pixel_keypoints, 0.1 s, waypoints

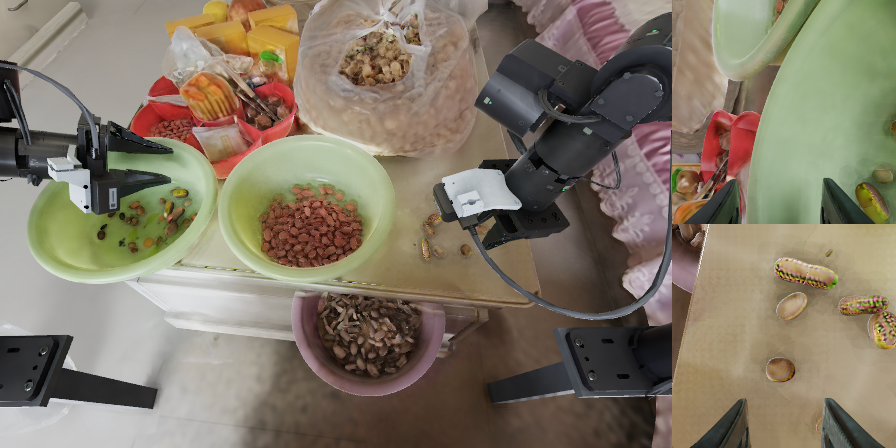R 199 12 448, -20 56 81, -22 -83 52, 36. L -246 -83 462, 84 -1 55, -26 88 41, 40. Camera 437, 1 -53 -85

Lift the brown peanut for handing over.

R706422503655538502637491499 L208396489322433483320366469
